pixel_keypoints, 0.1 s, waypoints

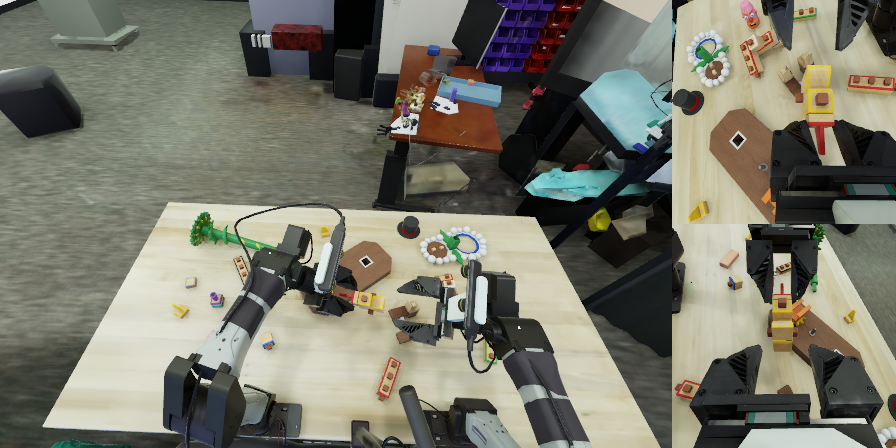R 152 196 677, -87 -3 49, 23 -90 36, 62. L 42 182 702, 80 40 44, -24 89 -38, 30. Camera 865, 2 -63 -78

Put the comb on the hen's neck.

R612633508557648504562593509 L477587499515614508518603492
